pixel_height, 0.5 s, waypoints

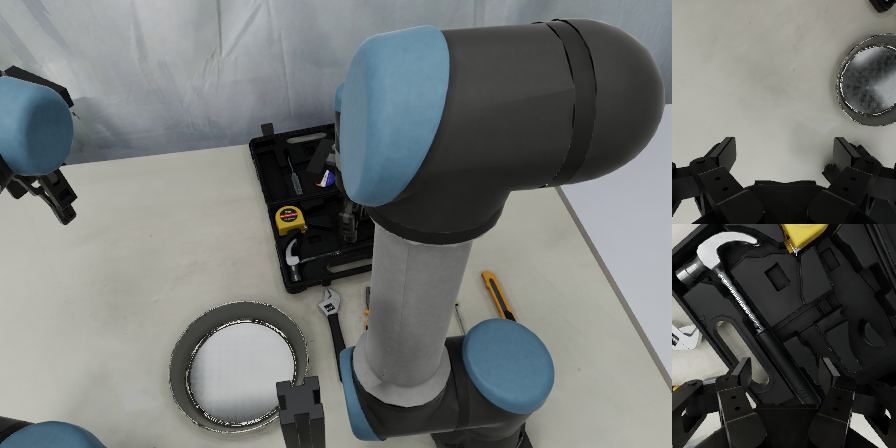R 42 802 613, 1 100 -8, 29 7 95, 61. L -391 547 449, 0 100 -3, 87 -1 -49, 85. Camera 883, 0 80 61, 100 -1 0

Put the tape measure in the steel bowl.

R301203082506586497499
